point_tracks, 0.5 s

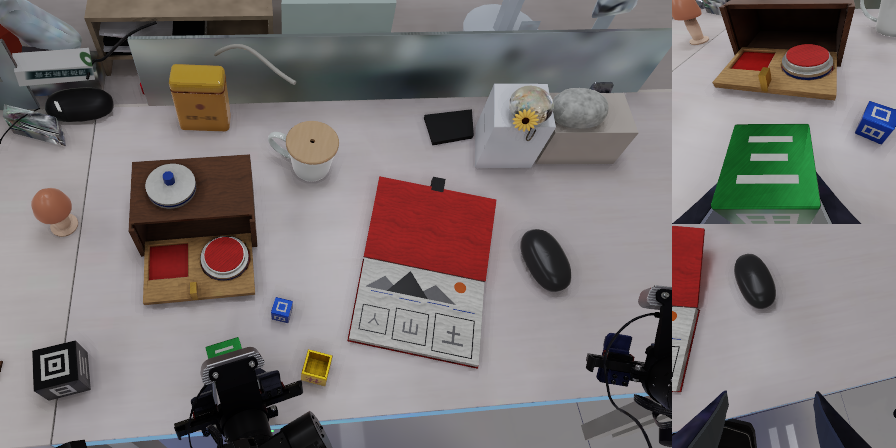R 382 159 743, 4 -17 98, 99 16 -2, 59. L -153 204 819, -36 -55 75, 93 -24 27, 48. Camera 865, 7 -50 -86
0: (683.1, 389.1, 0.625)
1: (601.5, 342.2, 0.743)
2: (662.4, 352.2, 0.742)
10: (249.5, 436.8, 0.729)
11: (251.6, 359.6, 0.828)
12: (204.7, 374.4, 0.810)

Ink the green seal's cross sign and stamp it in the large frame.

0: (683.0, 389.0, 0.624)
1: (601.3, 342.1, 0.743)
2: (662.6, 352.2, 0.742)
10: (224.5, 437.9, 0.735)
11: (206.8, 364.1, 0.821)
12: (191.3, 370.8, 0.814)
